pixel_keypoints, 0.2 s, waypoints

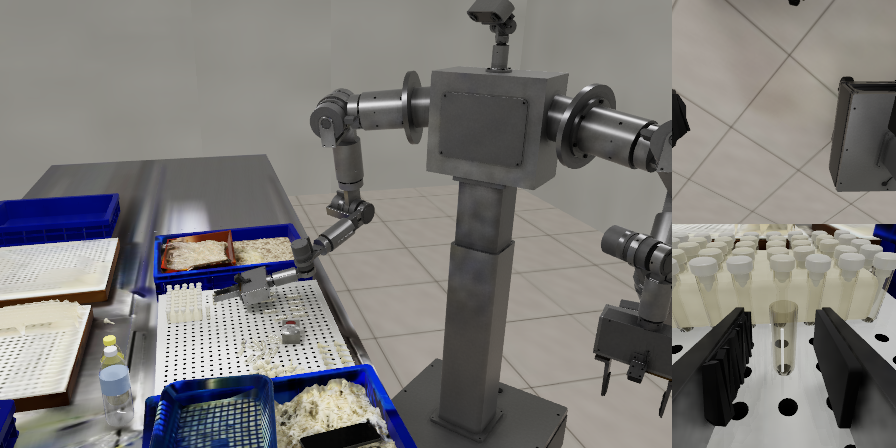R -381 232 1913, -96 27 -5, -15 -34 93, 30. L 577 339 1148, 0 93 38, -80 -23 56, 96. Base. Head -35 48. Camera 907, 0 -94 -34

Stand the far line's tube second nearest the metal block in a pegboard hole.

R430576495396605496397593501 L806682500 B500500500 E501500
